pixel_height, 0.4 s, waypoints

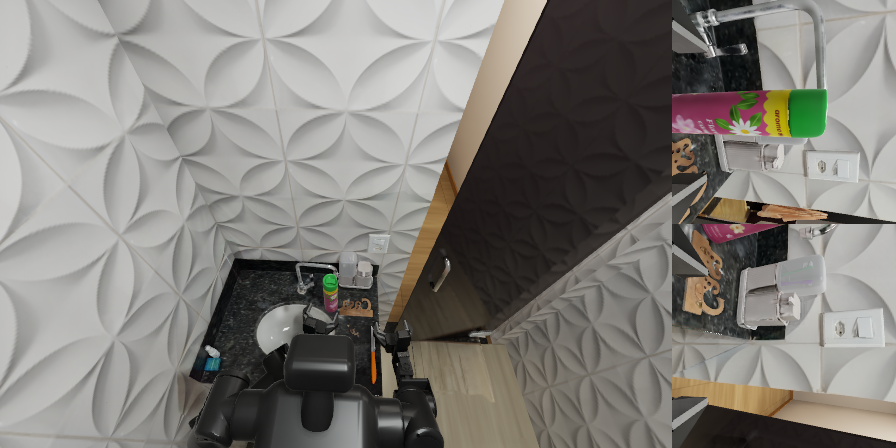R 208 1064 400, -7 26 96, 100 1 7, 107. L -51 1055 453, 34 14 93, 94 1 -34, 106. Camera 1187, 0 76 65, 100 1 0

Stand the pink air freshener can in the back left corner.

L329300126500500500501
